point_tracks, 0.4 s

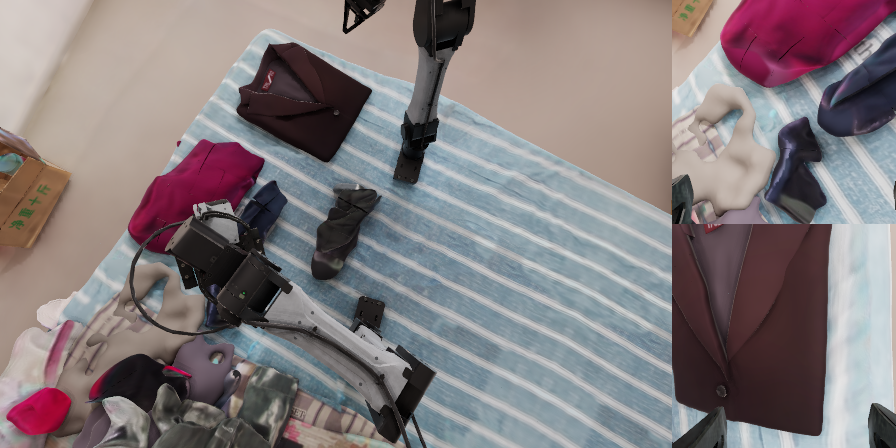R 45 -536 837, -49 35 80, 46 -67 58, 69. L -229 54 601, -53 -9 85, 83 -28 49, 97. Camera 1073, 0 -21 -98
0: (379.6, -20.5, 0.741)
1: (345.3, 28.5, 0.811)
2: (359.7, 18.5, 0.863)
10: (231.7, 264.1, 0.500)
11: (245.8, 242.6, 0.630)
12: (184.0, 262.1, 0.573)

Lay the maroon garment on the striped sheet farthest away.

done
